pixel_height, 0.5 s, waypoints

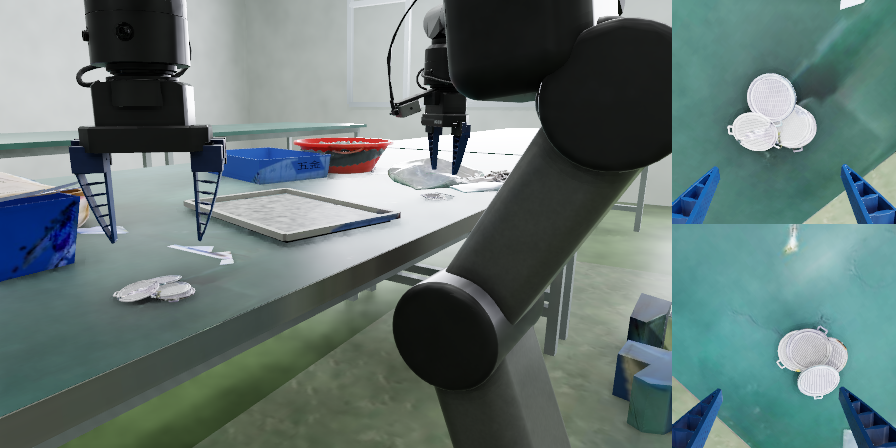R 220 119 1027, 0 100 0, -28 0 96, 81. L -179 120 492, 0 100 1, 99 0 10, 80. Camera 191, 0 23 97, 100 0 0

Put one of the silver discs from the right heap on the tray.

R445172056500501501475 L157229071500500500501
